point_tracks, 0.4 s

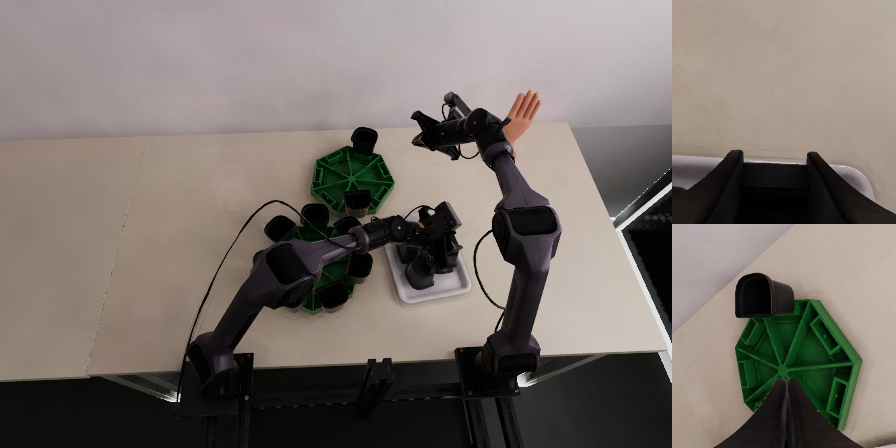R 211 -216 1049, -48 -4 88, 72 56 41, 0. L 289 41 1001, 80 13 59, 22 84 -49, 39. Camera 1010, -1 -50 -86
0: (451.7, 132.8, 0.943)
1: (415.4, 137.8, 1.045)
2: (420.4, 142.7, 1.053)
10: (420.5, 235.0, 0.931)
11: (458.0, 251.1, 0.986)
12: (449.2, 230.4, 1.016)

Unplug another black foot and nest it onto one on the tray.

0: (451.6, 132.8, 0.943)
1: (415.4, 137.8, 1.045)
2: (420.4, 142.7, 1.053)
10: (419.2, 236.4, 0.940)
11: (454.8, 250.2, 1.001)
12: (447.7, 233.9, 1.024)
